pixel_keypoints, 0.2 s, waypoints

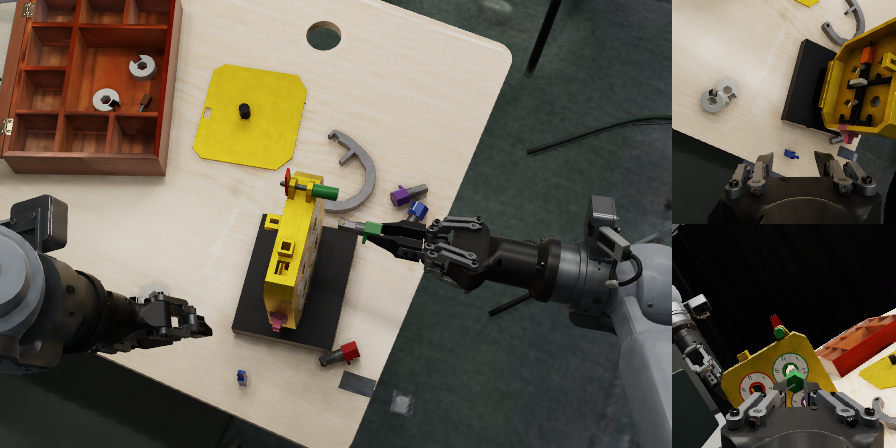R 46 11 950, -97 -21 8, 19 -59 79, 19. L -155 116 912, 38 23 89, 91 -23 -33, 48. Camera 1015, 0 -39 -92

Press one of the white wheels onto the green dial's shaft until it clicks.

R644548501533522508537505493 L269638511370651509311672510
